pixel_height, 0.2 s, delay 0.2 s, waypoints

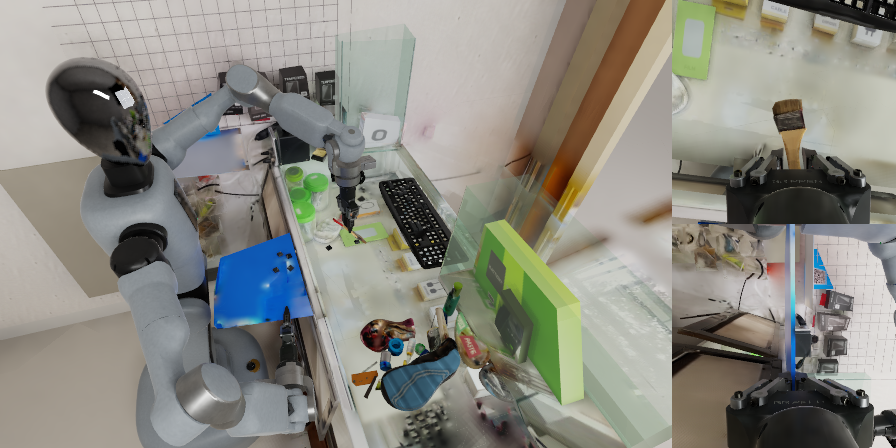R -145 988 638, -13 0 99, 0 -100 0, 4. L 42 897 889, 4 99 -11, 46 -12 -88, 23. Camera 983, 0 70 71, 100 0 0

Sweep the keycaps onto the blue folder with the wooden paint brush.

R286310000500499500496 L333237086494501508477
